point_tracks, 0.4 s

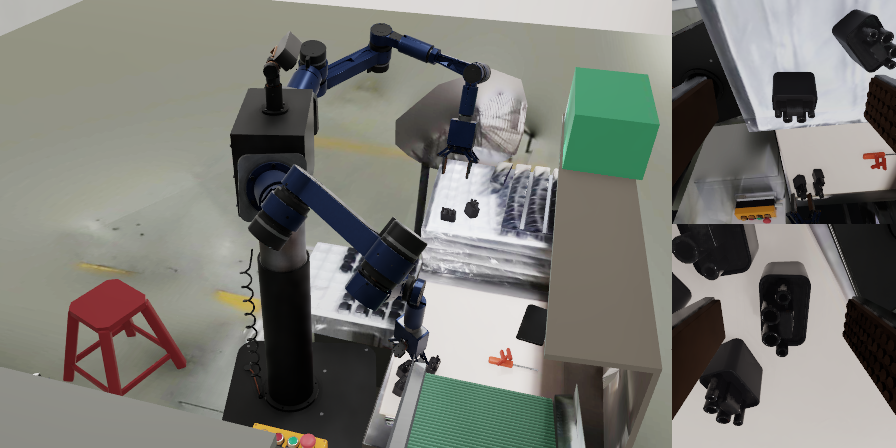R 192 375 1738, 0 66 75, -65 -57 51, 59. L 388 -159 2089, -11 94 32, 92 22 -33, 70. Base. Camera 1352, 0 -83 -56
0: (410.4, 338.6, 1.648)
1: (417.0, 372.2, 1.718)
2: (396.4, 352.3, 1.758)
10: (461.4, 139.2, 2.050)
11: (468.7, 178.1, 2.074)
12: (441.6, 172.6, 2.104)
base: (0.000, 0.000, 0.000)

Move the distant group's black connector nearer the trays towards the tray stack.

0: (409.5, 343.4, 1.666)
1: (415.7, 376.2, 1.736)
2: (396.0, 357.0, 1.775)
10: (461.4, 139.2, 2.050)
11: (468.7, 178.1, 2.074)
12: (441.5, 172.6, 2.104)
